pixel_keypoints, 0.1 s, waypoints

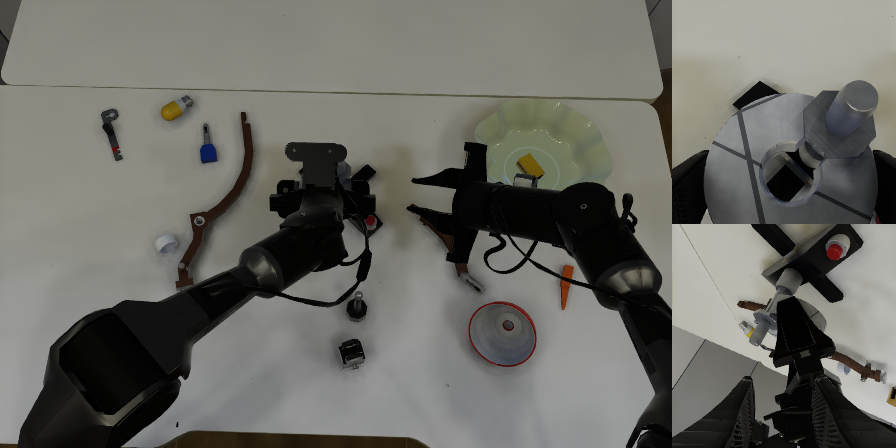R 112 -36 745, -65 -16 74, -15 99 8, 27. L -16 -52 858, 3 -31 95, 100 1 -2, 78. Camera 863, 0 -38 -93

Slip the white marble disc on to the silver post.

R666479500589429500582488500 L492473509514442509477442507
